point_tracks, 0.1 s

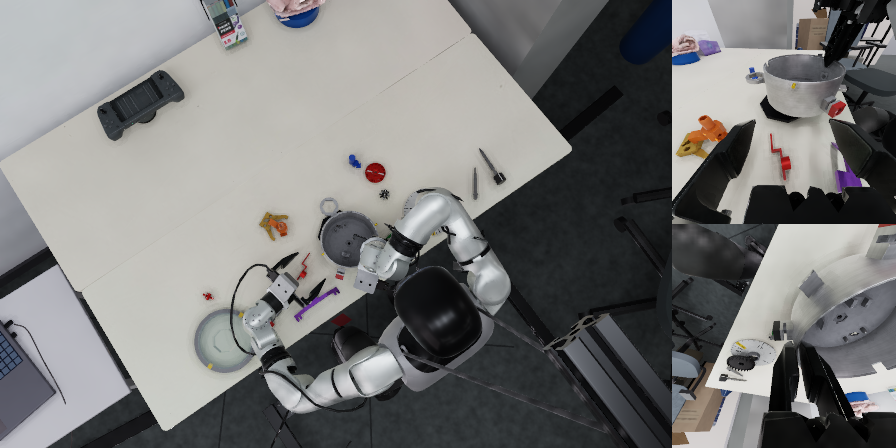R 93 54 1364, 9 -5 99, -95 -32 7, 4. L -63 105 1377, 68 -62 39, 71 69 -15, 81. Camera 1440, -1 -20 -98
0: (375.4, 252.9, 1.244)
1: (381.8, 249.6, 1.363)
2: (371.6, 246.1, 1.365)
10: (270.5, 304.6, 1.330)
11: (324.0, 285.1, 1.369)
12: (293.1, 254.2, 1.384)

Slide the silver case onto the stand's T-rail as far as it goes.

0: (374.0, 249.5, 1.247)
1: (379.6, 246.0, 1.365)
2: (371.3, 243.1, 1.367)
10: (270.6, 304.7, 1.331)
11: (324.1, 285.2, 1.369)
12: (293.1, 254.2, 1.385)
